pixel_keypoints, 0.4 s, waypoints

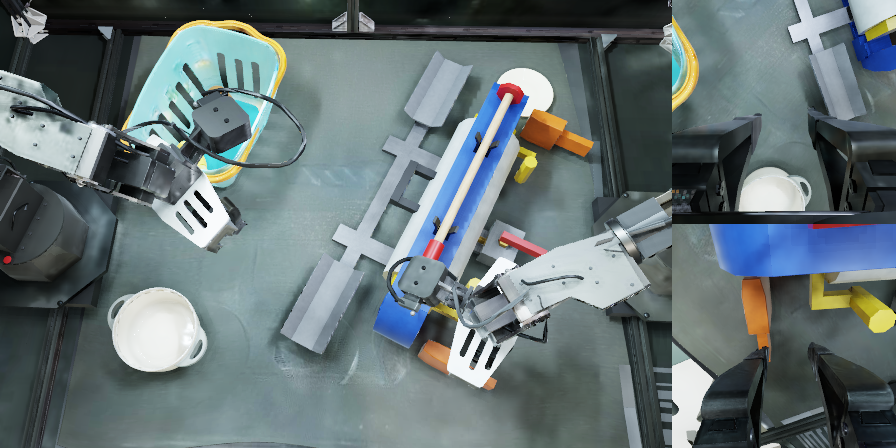R 182 151 746, 2 36 93, 49 -81 30, 31. L -134 -10 701, 38 22 90, 64 63 -43, 35. Camera 855, -1 -36 -93

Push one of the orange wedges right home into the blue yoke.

R677691492642741492660684495 L328448500405512499379466501
